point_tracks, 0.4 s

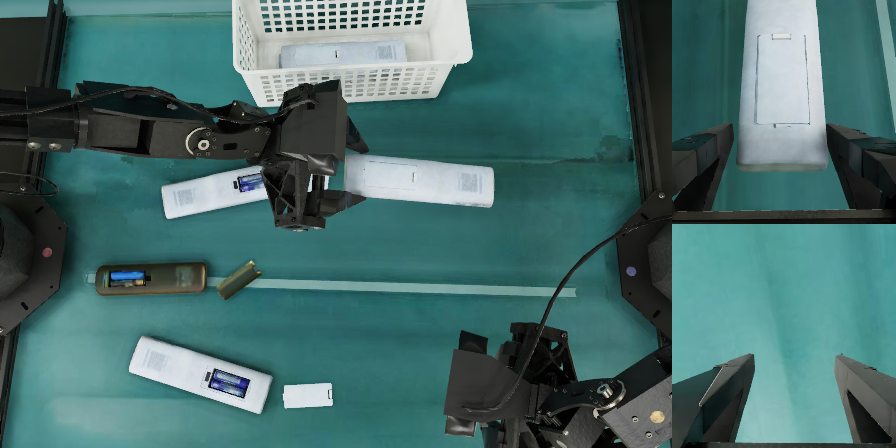R 168 190 666, -29 19 94, 21 -94 25, 39. L 24 -58 697, 76 14 63, -5 99 -16, 49. Camera 809, 0 -26 -96
0: (558.2, 407.6, 0.554)
1: (485.1, 424.8, 0.659)
2: (492.9, 369.9, 0.674)
10: (270.6, 150.3, 0.622)
11: (355.9, 202.6, 0.692)
12: (358.6, 144.5, 0.703)

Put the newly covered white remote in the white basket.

0: (558.4, 408.1, 0.553)
1: (485.1, 425.6, 0.658)
2: (493.0, 370.1, 0.674)
10: (245.9, 89.6, 0.610)
11: (338.0, 142.1, 0.679)
12: (338.2, 92.9, 0.690)
